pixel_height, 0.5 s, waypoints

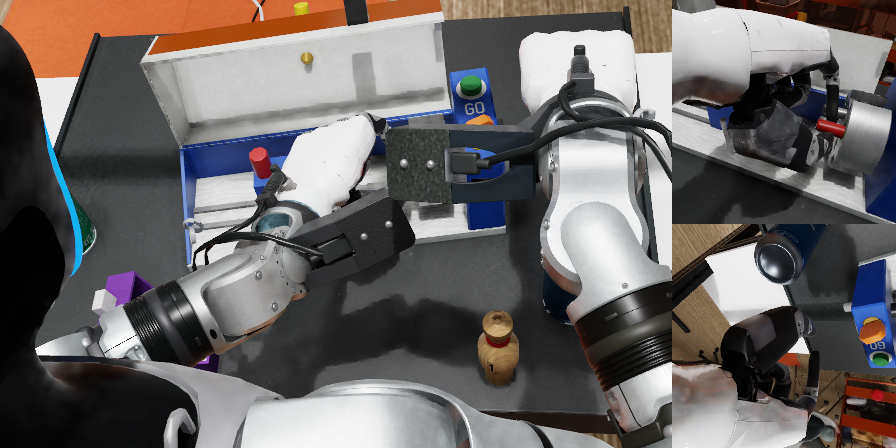R 73 565 481, -7 94 32, 10 -31 94, 20, tips 11 86 182, 0 122 181, -11 83 117, -28 85 117, -46 87 119. L -42 665 517, 55 76 33, 5 36 -93, 10, tips 6 -89 180, -4 -117 177, -16 -83 118, -33 -83 117, -51 -87 118. Camera 740, -13 81 57, 99 16 0

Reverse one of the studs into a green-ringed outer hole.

R537121175500500500506t500500500i500500500m500500500 L407183068502501499490t500501500i500500500r500500500
